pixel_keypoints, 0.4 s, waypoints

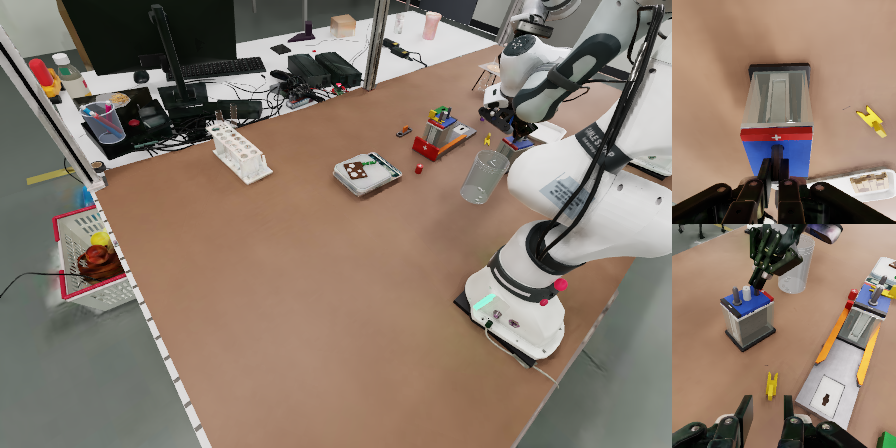R 654 -539 1177, -31 95 3, -95 -32 8, 30. L 604 -296 1040, 44 39 81, -43 -70 57, 11. Camera 672, 8 -66 -75

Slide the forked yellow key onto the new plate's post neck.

R683241500680290500664283500 L682327495679362492684367498
